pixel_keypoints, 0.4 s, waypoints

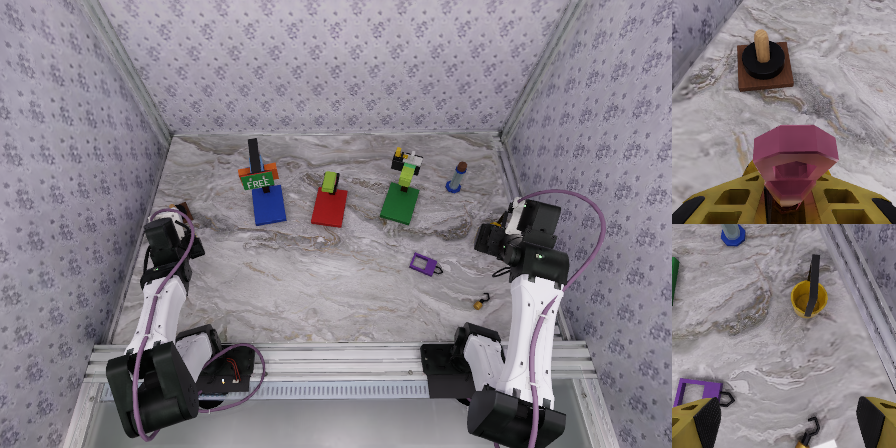R 379 40 839, 20 -10 97, 95 27 -16, 71. L -396 37 961, -26 -29 92, 93 -34 15, 16. Camera 957, -1 -50 -86

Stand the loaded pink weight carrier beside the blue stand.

R680540500643517501688535499 L388590466391562471384567472
